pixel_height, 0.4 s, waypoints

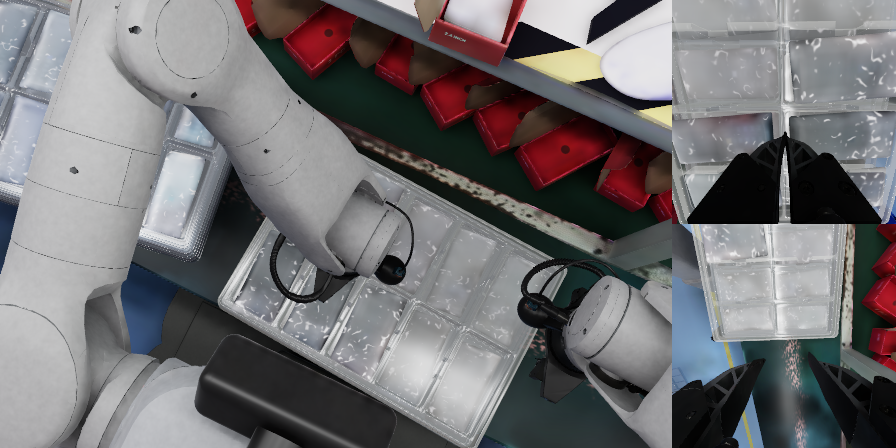R 267 926 17, 0 100 0, 50 0 86, 60. L 17 1051 134, 1 100 -1, -50 0 -87, 3. Camera 1125, 0 98 17, 100 0 0

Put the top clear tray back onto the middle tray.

R551341198500500500499 L347257070501501500497
